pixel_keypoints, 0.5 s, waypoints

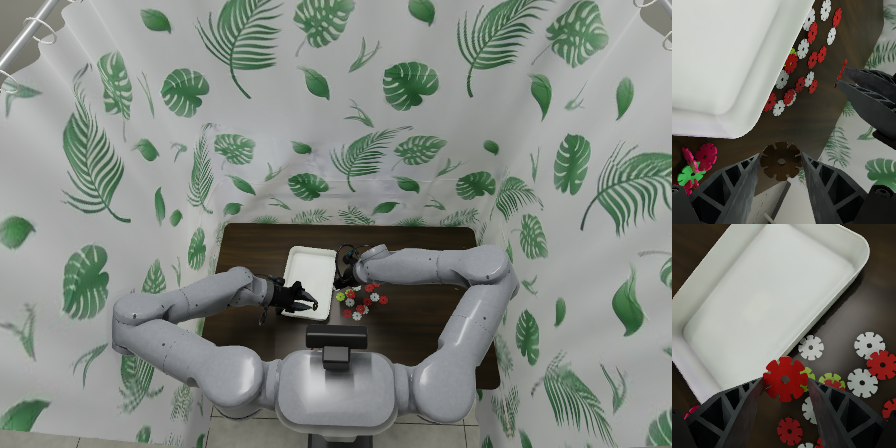R 19 197 1299, -41 34 85, 80 -33 51, 31. L -76 262 1248, 82 32 48, 54 -71 -45, 31. Camera 1320, -1 -52 -85

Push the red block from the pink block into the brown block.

R519620445491627443502622443 L444609500480615502473628498
